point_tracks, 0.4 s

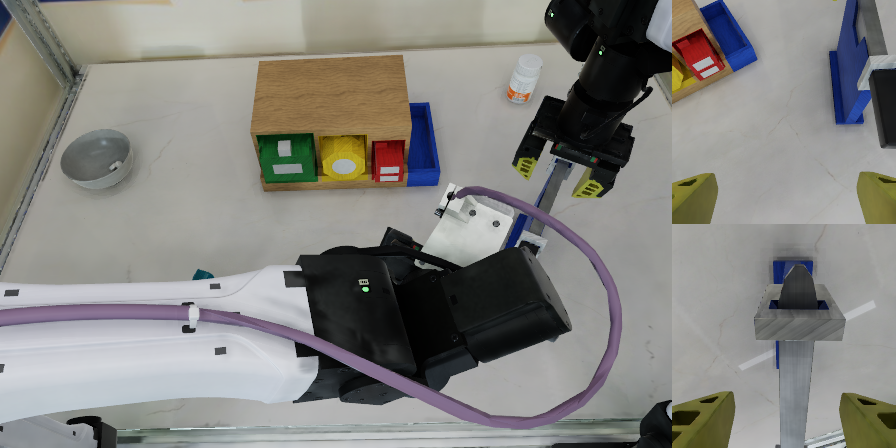R 269 -53 577, 0 58 81, 87 40 -29, 51. L 112 43 484, 33 -25 91, 88 43 -21, 70. Camera 619, -5 -54 -84
0: (597.5, 104.4, 0.480)
1: (525.2, 170.6, 0.588)
2: (582.9, 192.2, 0.567)
10: (425.3, 314.8, 0.375)
11: (484.7, 284.7, 0.475)
12: (404.5, 246.3, 0.494)

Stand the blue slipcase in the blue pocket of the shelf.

0: (617.9, 86.2, 0.441)
1: (540.2, 148.5, 0.557)
2: (601.7, 172.3, 0.536)
10: (342.6, 310.9, 0.363)
11: (418.8, 281.6, 0.465)
12: (337.0, 245.1, 0.483)
